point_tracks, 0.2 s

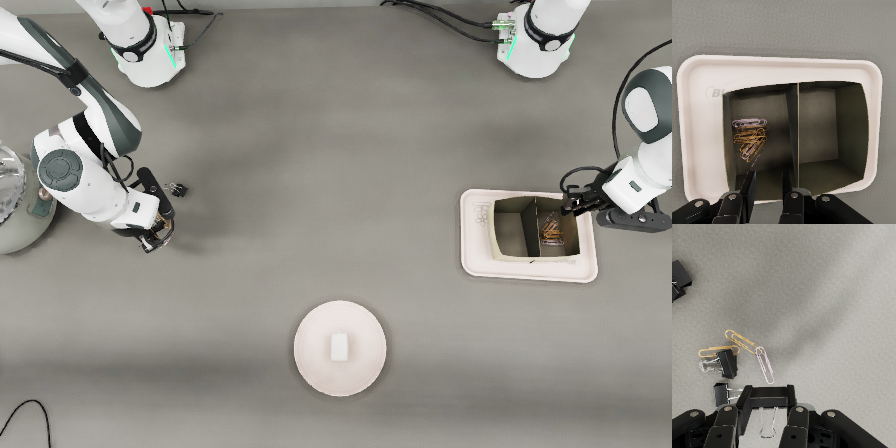R -426 32 1041, 4 34 94, 58 76 -30, 32. L 497 -30 937, -16 32 93, -99 -10 -14, 26. Camera 1035, -4 -34 -94
0: (129.3, 219.9, 0.928)
1: (148.7, 229.2, 1.049)
2: (158.9, 246.4, 1.033)
10: (614.5, 186.9, 0.826)
11: (562.0, 208.6, 0.934)
12: (582.0, 210.9, 0.941)

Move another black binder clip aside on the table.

0: (134.3, 232.0, 0.923)
1: (156.3, 245.3, 1.039)
2: (160.3, 252.0, 1.033)
10: (614.7, 187.7, 0.826)
11: (562.3, 209.4, 0.934)
12: (582.1, 211.6, 0.941)
